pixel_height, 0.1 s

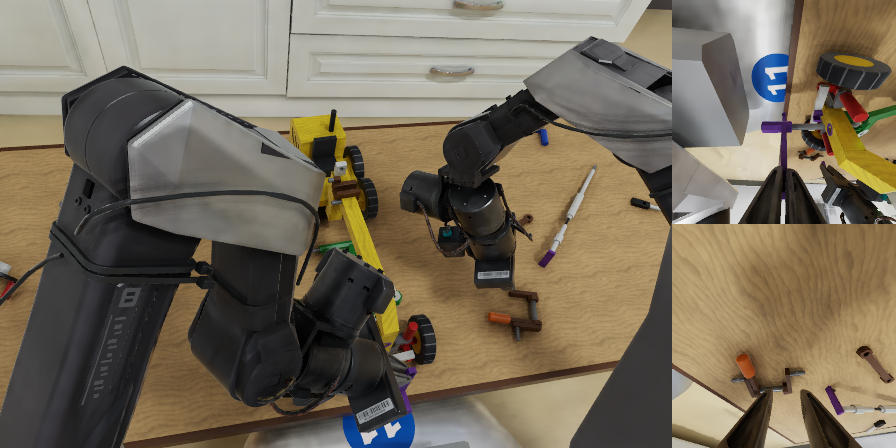R 322 645 384, 53 84 -7, 20 -5 98, 26. L 140 573 207, 68 71 19, -27 1 96, 6. Camera 992, 10 81 57, 99 -12 0

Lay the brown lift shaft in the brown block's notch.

R512279341497495499499 L402375419500500500494
